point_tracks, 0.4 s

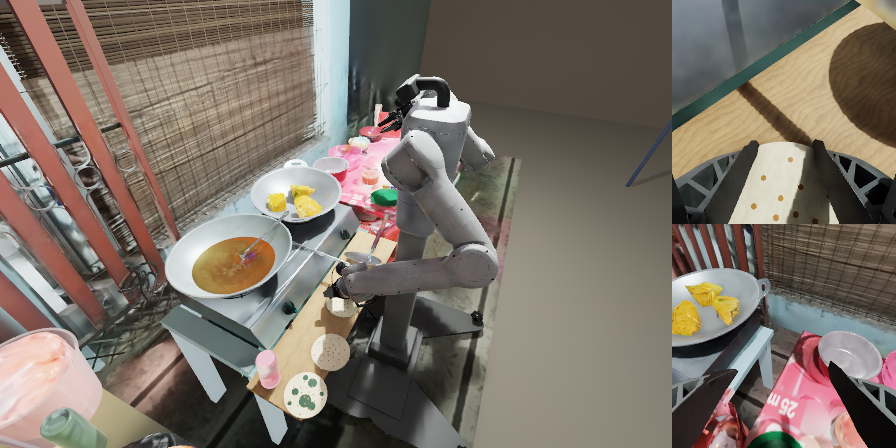R 205 -434 1381, -81 42 40, 5 -63 77, 82. L 6 243 1113, -23 31 92, 92 -23 30, 51. Camera 1103, 0 -78 -62
0: (405.1, 113.1, 1.333)
1: (381.8, 132.7, 1.342)
2: (380.5, 123.9, 1.420)
10: (346.2, 286.6, 1.002)
11: (346.5, 287.7, 1.123)
12: (328.7, 293.5, 1.102)

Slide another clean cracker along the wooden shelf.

10: (350.1, 293.1, 0.982)
11: (350.0, 293.5, 1.104)
12: (332.2, 299.4, 1.083)
